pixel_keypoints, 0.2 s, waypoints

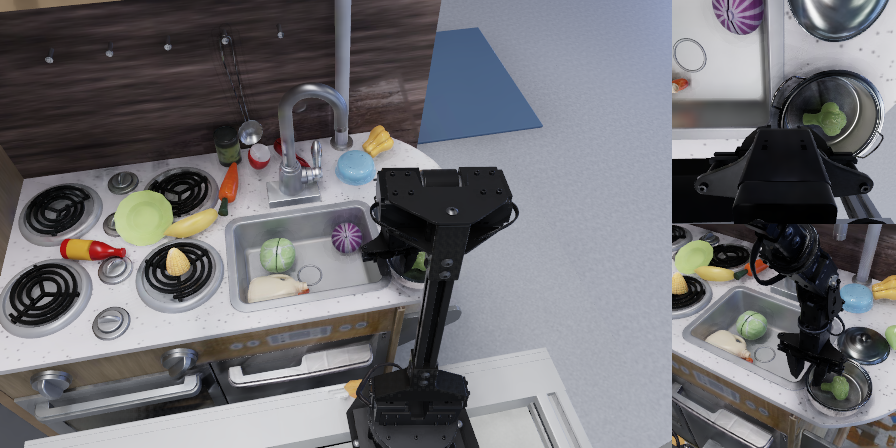R 90 62 805, 4 64 77, 98 -17 9, 24. Camera 711, 0 -62 -79

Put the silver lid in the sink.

R563470479545548486570541486
